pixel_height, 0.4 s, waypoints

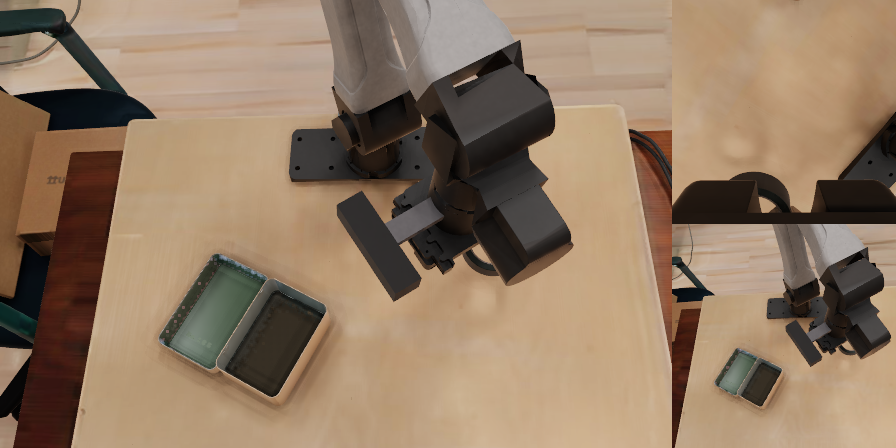R 86 664 323, -8 99 8, -51 -11 85, 8. Camera 745, -8 90 44, 100 9 0

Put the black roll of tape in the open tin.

R398261118490558513492
